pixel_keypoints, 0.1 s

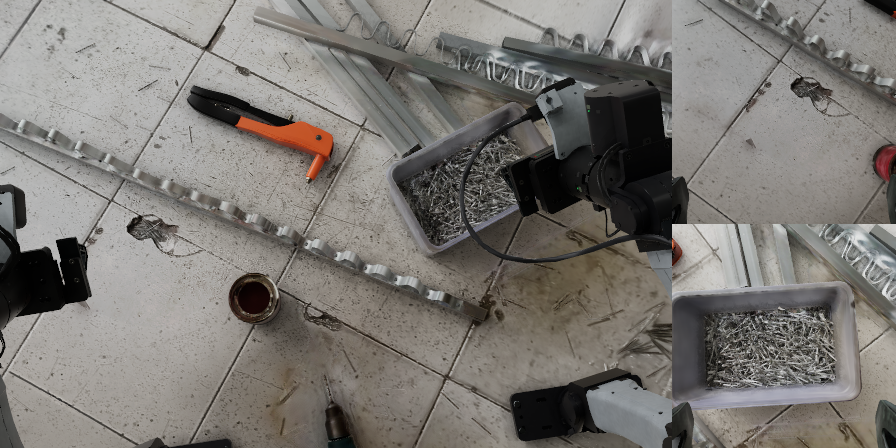R 253 -80 821, -23 -25 94, 90 -42 11, 91. L -338 42 748, -7 -25 97, 99 -16 2, 98. Camera 1049, 0 -21 -98

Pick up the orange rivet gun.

R726413525634419518703359520
